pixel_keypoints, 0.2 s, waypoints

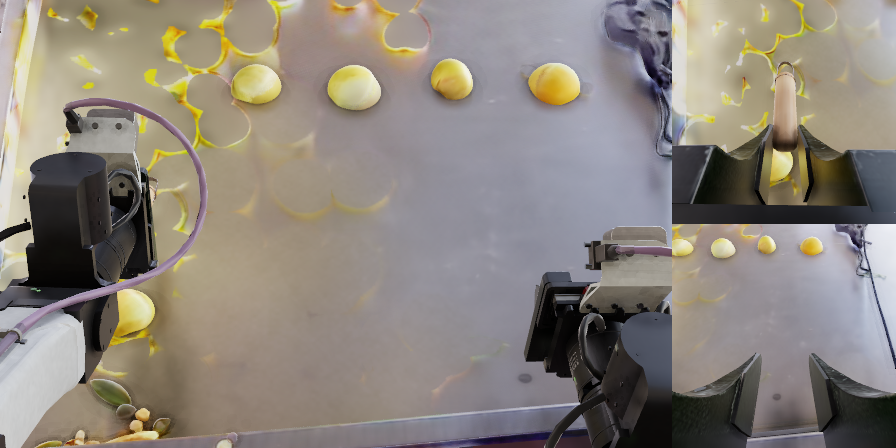R 213 64 817, -2 -68 74, 100 0 2, 48. L -207 1 897, 1 -44 90, 100 2 0, 23. Camera 852, 2 -57 -82

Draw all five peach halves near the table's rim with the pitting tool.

R764764499693603499771603499 L297514559332421544314420544
